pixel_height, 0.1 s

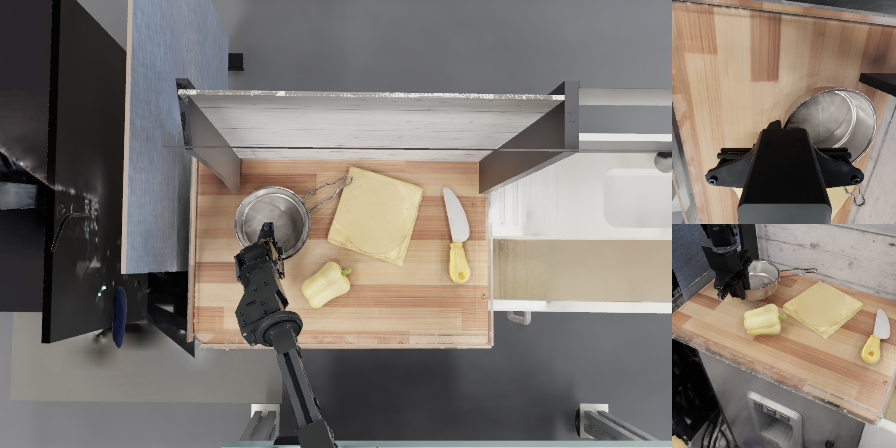R -77 1014 10, 2 99 13, -6 -13 99, 5. Camera 1051, 0 100 5, 100 0 0

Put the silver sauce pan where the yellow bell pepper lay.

R273258034500488501495
